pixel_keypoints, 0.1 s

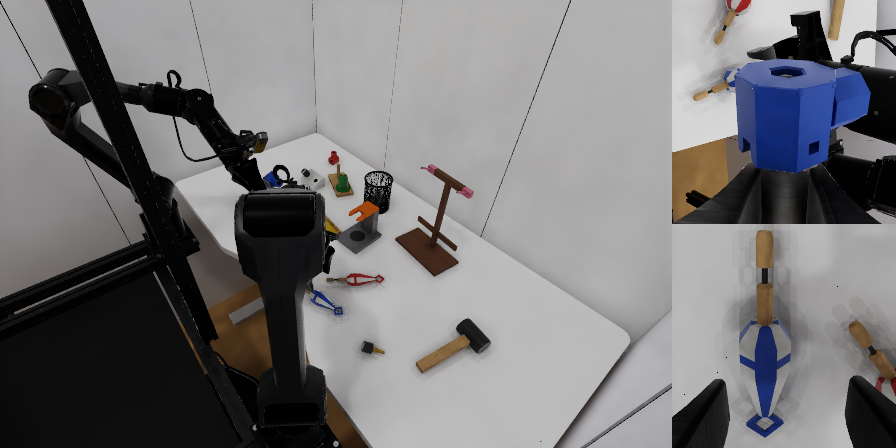R -45 118 797, 13 73 67, 58 -60 55, 52. L -166 -75 767, 59 81 3, 35 -22 -91, 18. Camera 696, 0 -75 -67

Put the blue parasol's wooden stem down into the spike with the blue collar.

R468521506466599490489567499 L391381499424446510423451489
